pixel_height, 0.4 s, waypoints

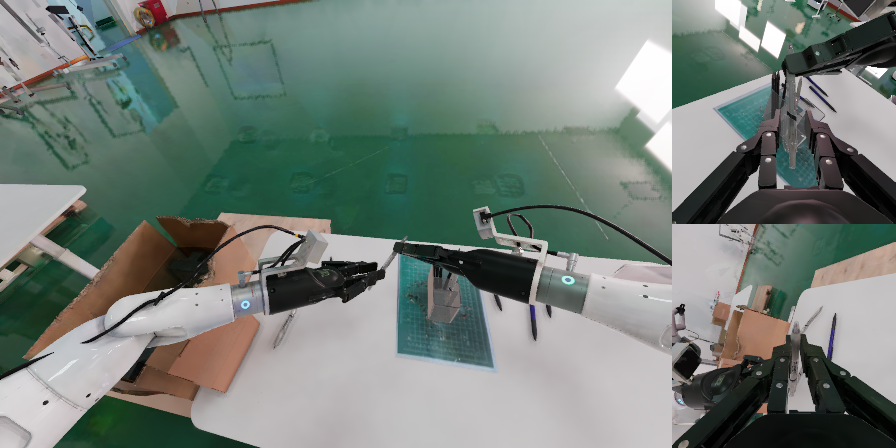R 83 469 324, -76 31 57, 49 85 20, 10. L 26 492 285, 88 33 34, 45 -34 -83, 26. Camera 707, -9 75 65, 99 12 0

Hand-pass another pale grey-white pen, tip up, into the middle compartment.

R405247238508499490490 L356265214500501514502
